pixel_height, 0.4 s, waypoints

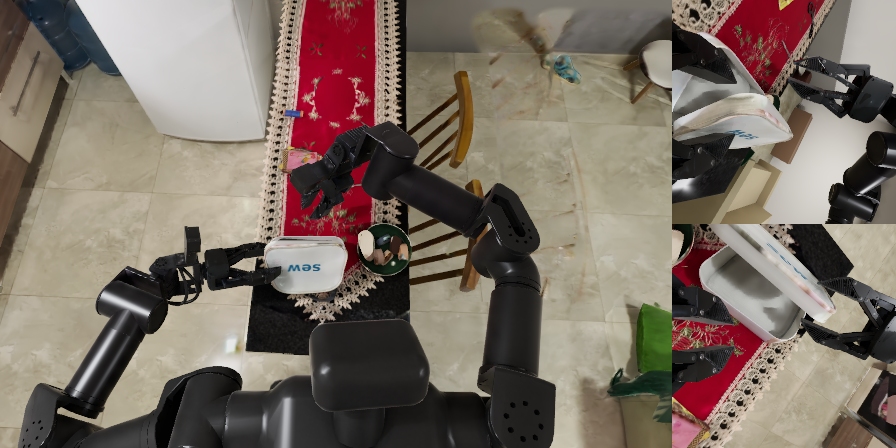R -45 981 437, -38 91 -17, -58 -9 81, 26. L -129 1006 315, 94 26 24, 32 -35 -88, 61. Camera 1104, 2 93 38, 100 -2 0

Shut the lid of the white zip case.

R332207132498509501501 L275258089485496496499
